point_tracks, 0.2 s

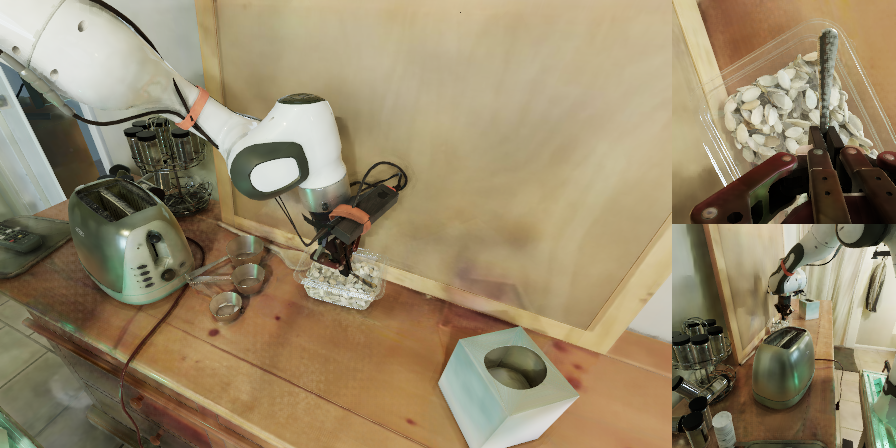R 20 92 667, 22 80 56, -66 54 -51, 6. Camera 544, 6 -81 -58
0: (332.4, 221.7, 0.600)
1: (349.8, 264.9, 0.674)
2: (341.5, 272.8, 0.661)

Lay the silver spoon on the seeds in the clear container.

0: (337.0, 224.6, 0.608)
1: (353.2, 266.8, 0.683)
2: (347.0, 272.9, 0.672)
